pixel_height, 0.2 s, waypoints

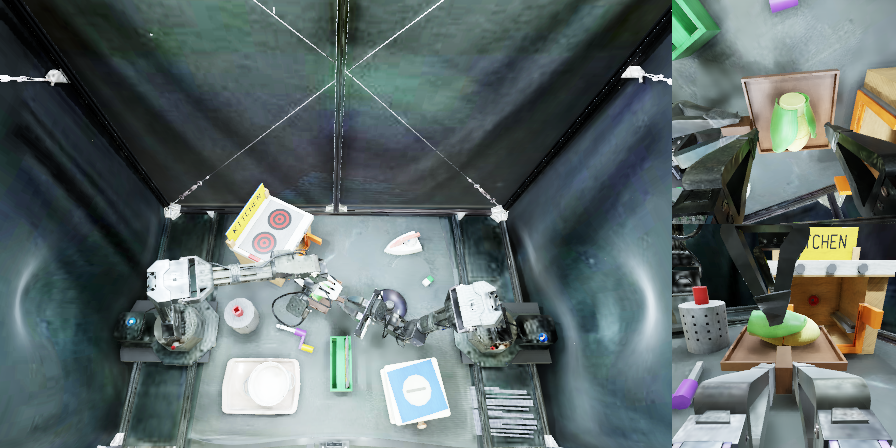R 29 1141 299, -89 7 45, 45 0 89, 12. L -37 1104 326, 1 100 0, -87 1 49, 67. Camera 1231, 1 90 44, 100 -1 0

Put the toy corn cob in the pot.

R341301089500500500488 L319288115500500502501
